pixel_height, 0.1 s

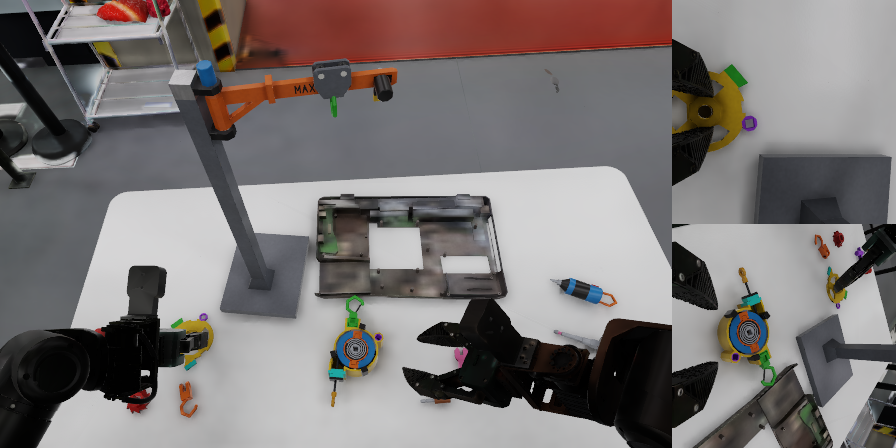R 85 720 241, -64 67 37, 51 1 86, 51. L -317 828 318, 2 89 45, 100 0 -4, 28. Camera 845, -4 82 56, 100 5 0

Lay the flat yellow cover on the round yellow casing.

R414355126500500500499 L189336024500500500472
